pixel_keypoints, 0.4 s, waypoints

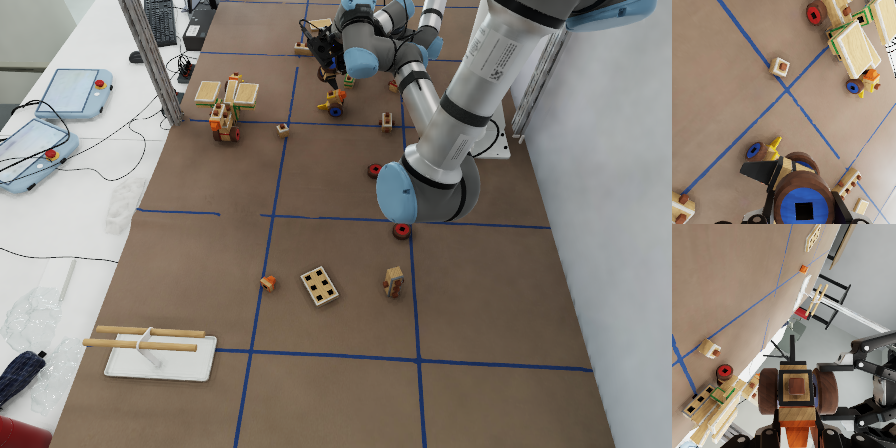R -6 -509 1302, -74 62 -25, 23 -11 -97, 31. L -16 -475 1257, -24 10 97, -62 -78 -7, 52. Camera 1007, 0 -58 -82

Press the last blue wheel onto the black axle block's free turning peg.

R526223500497255489499250512 L504232504491255505497268503
